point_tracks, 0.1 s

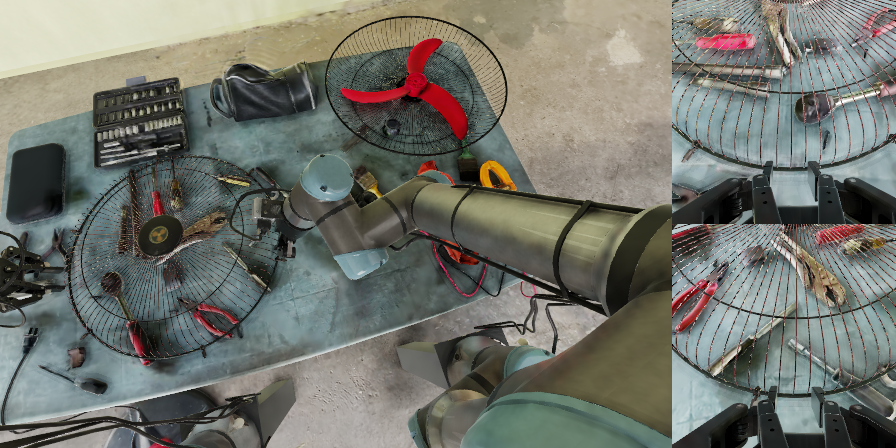R -133 35 735, -40 34 85, -3 -93 36, 40. L -636 126 709, 40 19 90, 35 87 -34, 40. Camera 757, 0 -34 -94
0: (294.1, 220.7, 0.633)
1: (279.4, 250.8, 0.724)
2: (280.3, 226.8, 0.746)
10: (-17.6, 277.8, 0.602)
11: (57.8, 291.9, 0.699)
12: (56.6, 267.3, 0.720)

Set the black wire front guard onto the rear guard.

0: (293.6, 221.2, 0.637)
1: (279.1, 251.1, 0.728)
2: (280.0, 227.1, 0.750)
10: (-13.5, 277.8, 0.607)
11: (60.9, 291.7, 0.704)
12: (59.7, 267.6, 0.724)
